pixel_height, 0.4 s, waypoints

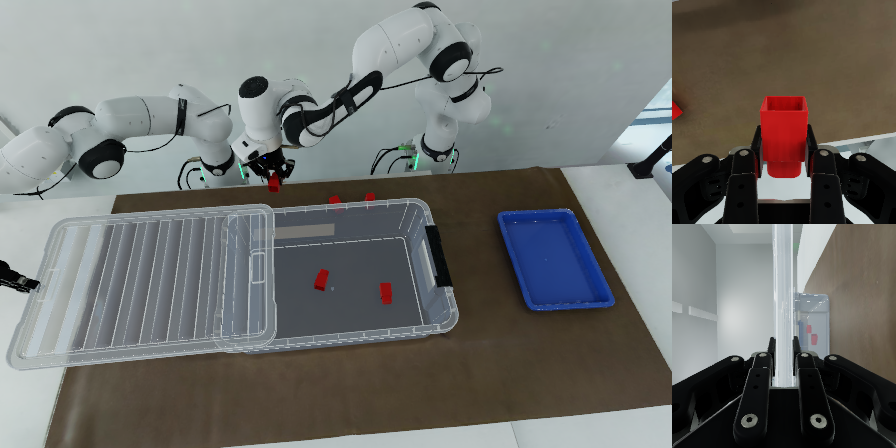R -740 853 362, 97 0 -25, 0 100 1, 18. L -185 884 719, 0 100 2, -100 0 10, 32. Camera 1036, 0 84 54, 100 0 0

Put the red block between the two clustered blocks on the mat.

R035286183500500500483 L277202051497499500468
